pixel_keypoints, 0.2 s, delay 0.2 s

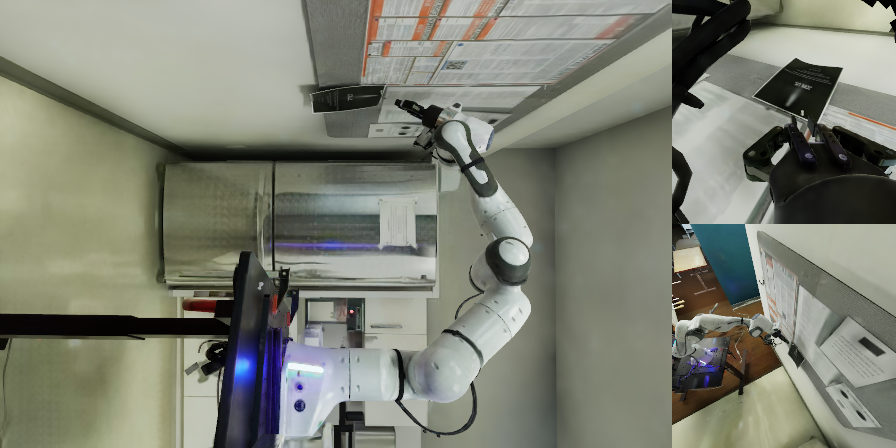R 229 -428 1211, -73 -49 48, -54 -3 -84, 26. Camera 1141, 100 0 -1

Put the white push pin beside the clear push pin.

R589333498564318500558310492
